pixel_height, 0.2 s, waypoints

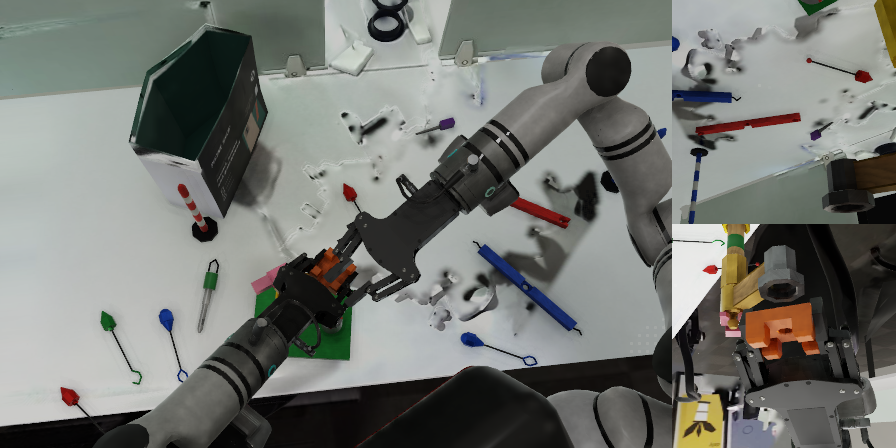R 12 612 171, -75 28 -60, 63 1 -78, 28. L -4 709 211, 50 52 70, -80 -4 60, 40. Camera 1017, 0 93 36, 100 0 0

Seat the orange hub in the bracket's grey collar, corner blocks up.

R348283405500501499501 L331273300500500500460
